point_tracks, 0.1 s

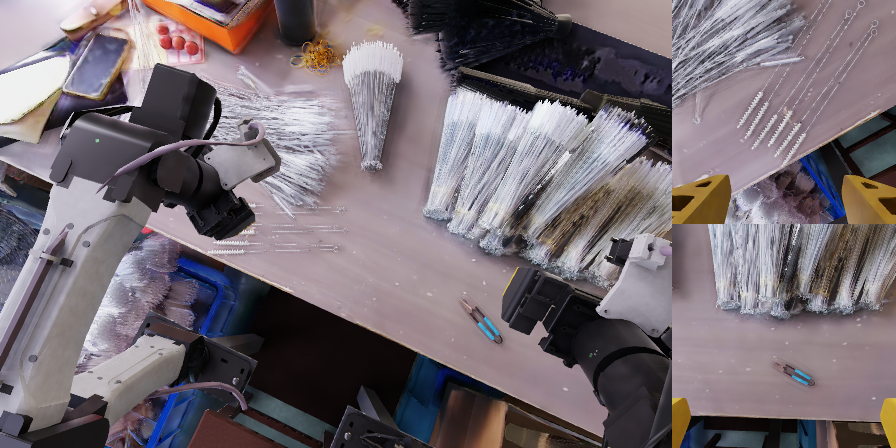R 251 82 451, 19 -27 94, 92 37 -8, 94. L -150 -37 607, 18 10 98, 56 80 -19, 55. Camera 784, 1 -23 -97
0: (627.0, 370.1, 0.338)
1: (523.4, 281.7, 0.456)
2: (628.6, 323.8, 0.447)
10: (185.2, 180.9, 0.489)
11: (243.3, 219.4, 0.600)
12: (215.8, 177.3, 0.614)

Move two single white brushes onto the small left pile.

10: (206.3, 191.5, 0.521)
11: (247.7, 231.4, 0.632)
12: (233.7, 192.7, 0.645)
